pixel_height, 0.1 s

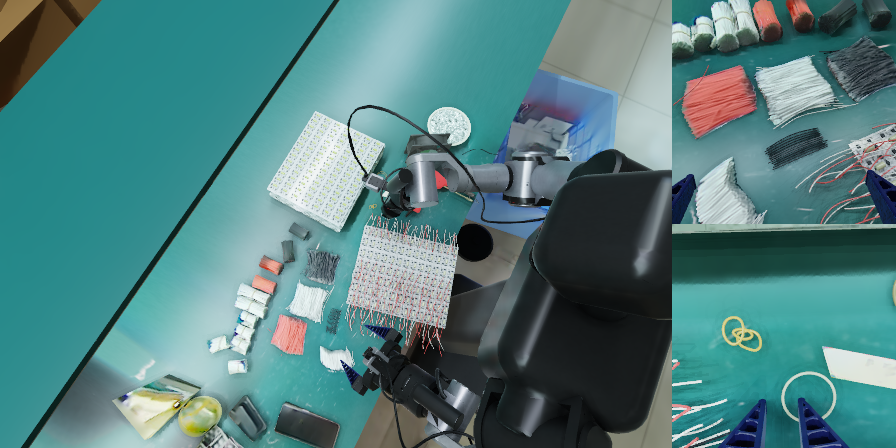R 165 1129 382, -21 97 12, 47 0 88, 21. L 52 1011 -26, -67 55 50, 60 1 80, 103. Camera 1143, 0 96 28, 100 0 0

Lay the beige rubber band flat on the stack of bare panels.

R388206011500500500499
